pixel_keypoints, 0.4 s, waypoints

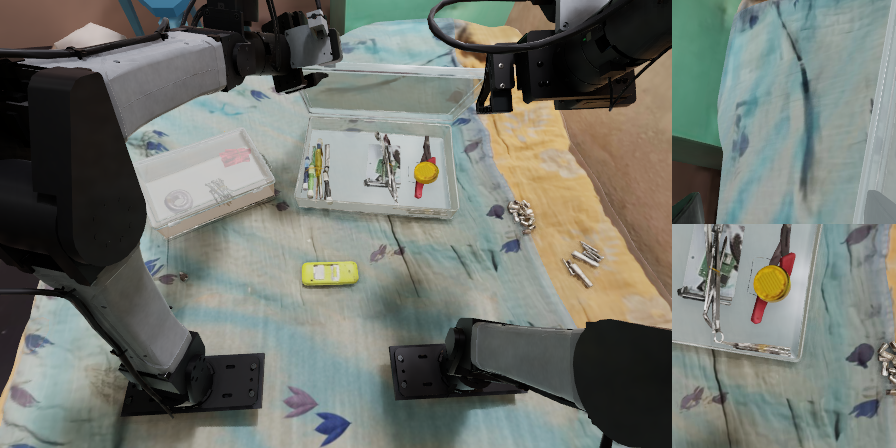R 229 -150 383, -3 3 100, 100 -6 4, 98. L -33 -299 558, 62 -35 70, 19 93 30, 61. Camera 603, 1 -49 -87

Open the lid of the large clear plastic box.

R772231510 L427206546491245503476187546
